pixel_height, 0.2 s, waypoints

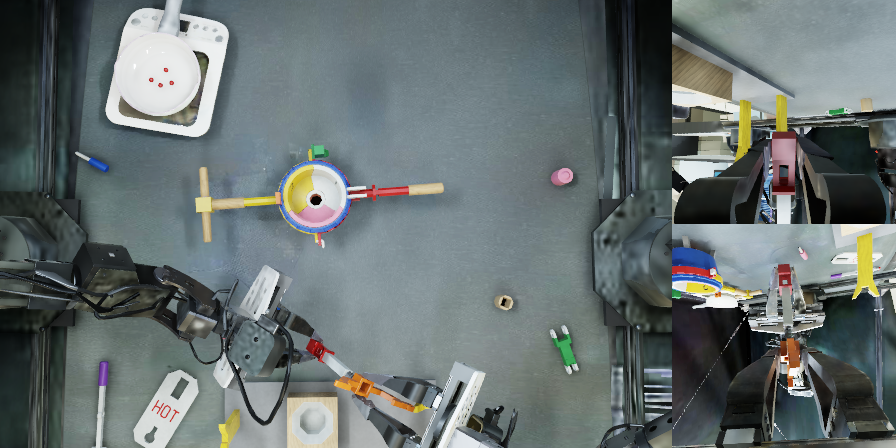R 36 650 -142, -79 48 37, -43 0 -90, 19. L -30 757 -110, 78 50 -37, 43 -1 90, 17. Camera 849, 0 100 7, 100 0 0

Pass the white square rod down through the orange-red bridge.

R363386192501499499496 L312346092500500500485
